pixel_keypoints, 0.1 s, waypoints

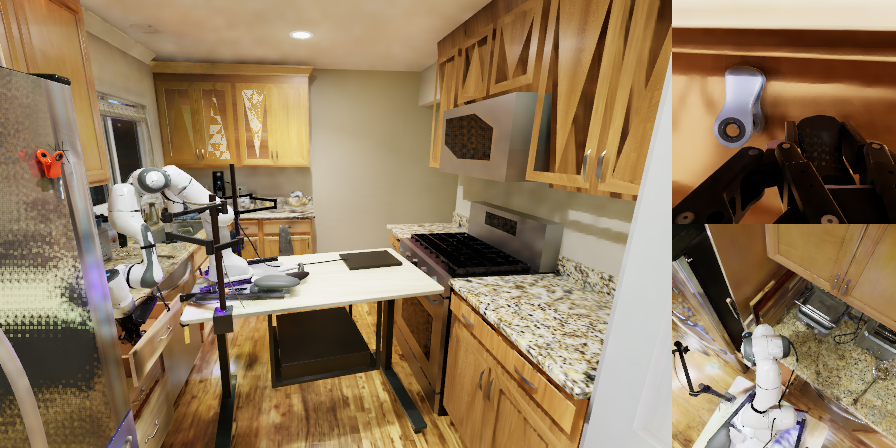R -840 487 1296, -2 87 49, 10 49 -87, 33. Camera 663, 0 -97 -24

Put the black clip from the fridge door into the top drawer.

R299645507309672496306678518
